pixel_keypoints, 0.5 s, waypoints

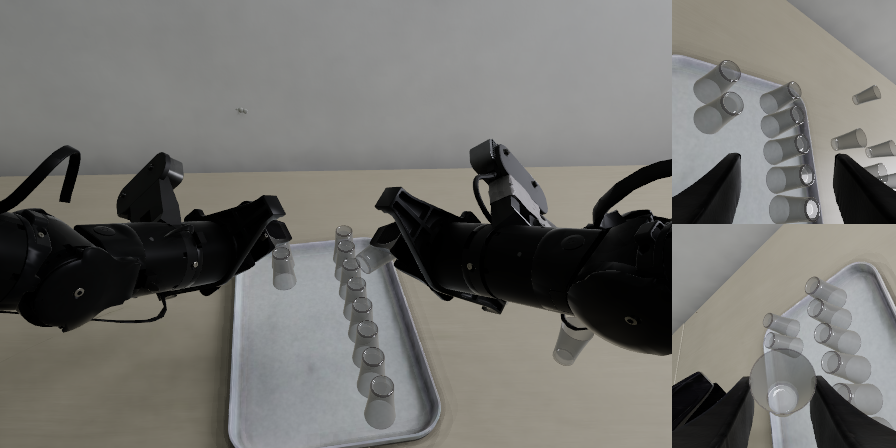R 61 24 454, -52 -3 85, 68 60 43, 32. L -81 23 488, 48 -3 88, 75 -51 -42, 51. Camera 462, -2 -78 -63

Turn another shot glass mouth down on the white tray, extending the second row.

R627568541520503514537558510 L341583478458501451431584464
